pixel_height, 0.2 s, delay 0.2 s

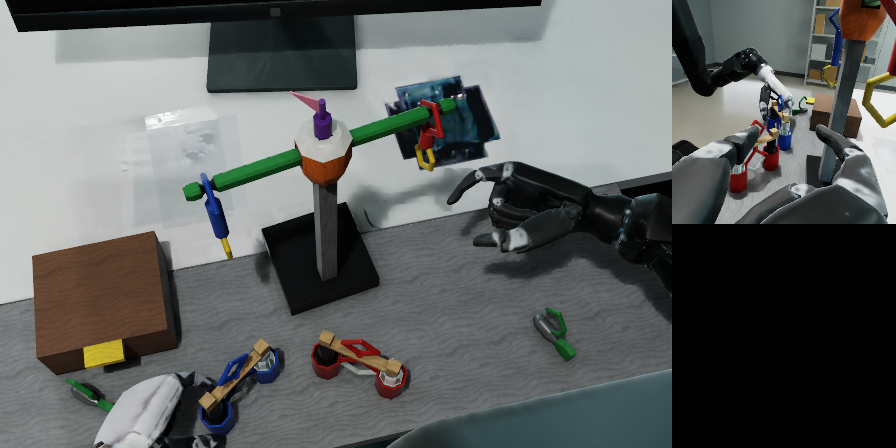R 141 671 370, -89 2 -45, -45 -7 89, 44, tips 3 83 174, 4 149 186, -7 91 119, -27 92 121, -46 95 119. L -140 836 205, 71 70 7, -10 0 99, 44, tips 14 97 165, 16 164 170, 22 103 108, 41 105 108, 58 110 104. Camera 868, 0 88 48, 100 0 0

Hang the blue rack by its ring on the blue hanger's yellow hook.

R493290142535496454506t500500500i500500500 L214416031500500500478t500503499i500494500
